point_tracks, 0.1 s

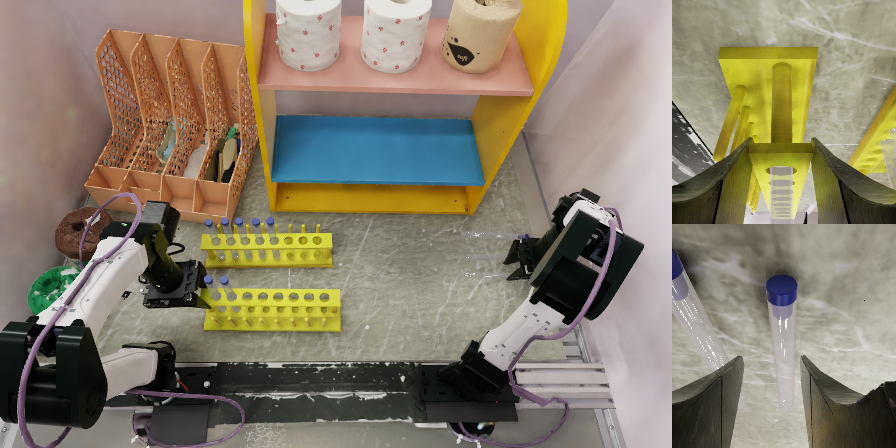R 408 106 1026, -5 50 86, -5 86 -51, 37. L -271 149 909, 9 52 85, 0 -85 52, 37. Camera 942, 4 -52 -85
0: (535.9, 245.8, 0.923)
1: (511.0, 258.6, 1.041)
2: (514.8, 281.4, 1.011)
10: (180.8, 271.9, 0.808)
11: (205.5, 284.3, 0.924)
12: (201.2, 310.3, 0.895)

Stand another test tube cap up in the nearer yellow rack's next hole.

0: (531.9, 250.0, 0.931)
1: (505.4, 263.0, 1.048)
2: (509.6, 285.7, 1.018)
10: (180.8, 271.9, 0.808)
11: (204.8, 288.5, 0.919)
12: (201.9, 305.8, 0.900)
